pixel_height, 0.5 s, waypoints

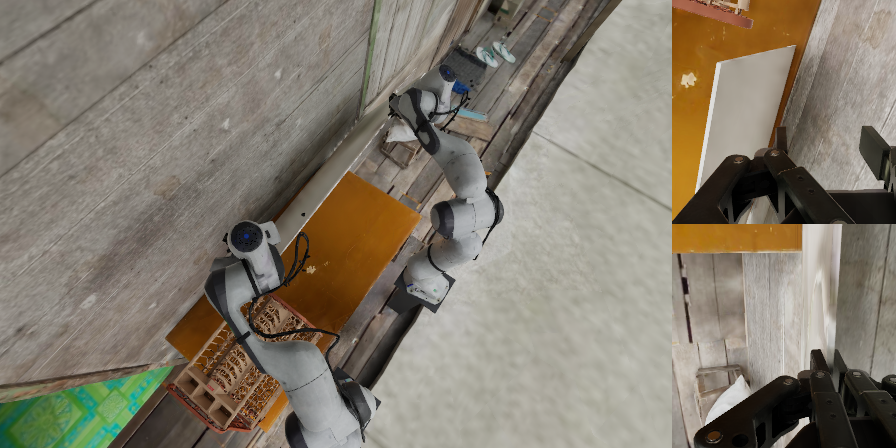R 237 1095 937, -37 89 26, -72 -45 53, 7. L -285 983 306, -26 94 21, -90 -31 31, 56. Camera 1576, 0 93 37, 100 0 0

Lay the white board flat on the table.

R411135419518501524493 L238293575518460495501
